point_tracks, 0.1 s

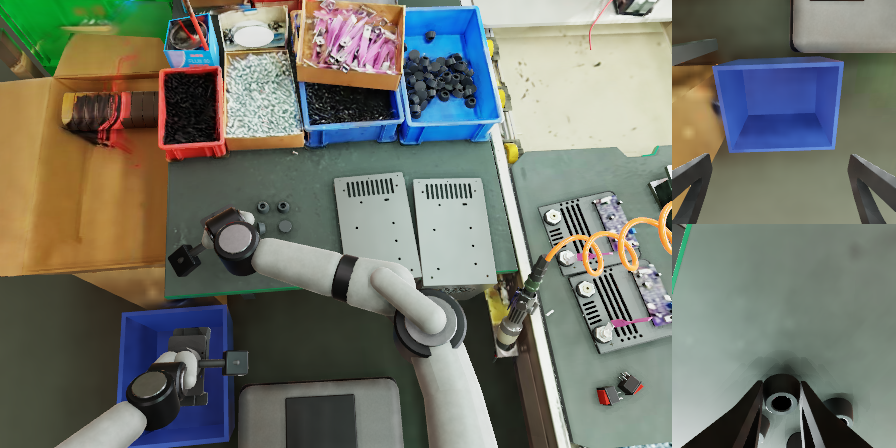R -191 48 912, -5 33 94, -55 -80 25, 23. L -267 278 917, -3 33 94, 4 94 -33, 89. Base. Camera 907, 5 -32 -94
0: (226.6, 229.1, 0.799)
1: (242.7, 258.0, 0.907)
2: (231.6, 239.9, 0.918)
10: (180.6, 364.3, 0.804)
11: (196.6, 397.4, 0.899)
12: (199.5, 338.6, 0.935)
base: (0.000, 0.000, 0.000)

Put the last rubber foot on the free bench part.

0: (228.0, 228.6, 0.803)
1: (245.4, 260.2, 0.909)
2: (231.2, 236.7, 0.923)
10: (180.6, 364.3, 0.804)
11: (196.6, 397.4, 0.899)
12: (199.4, 338.7, 0.935)
